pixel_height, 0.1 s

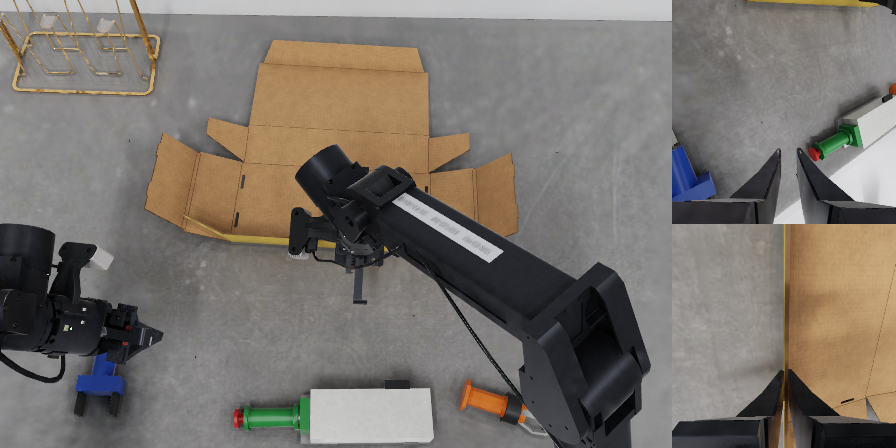R 44 791 375, 2 96 29, 6 -29 95, 3. L -208 728 223, 55 82 17, 82 -49 -30, 12. Camera 853, 1 89 45, 100 -1 0

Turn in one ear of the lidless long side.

R360275061480496501497 L144330124515519496499
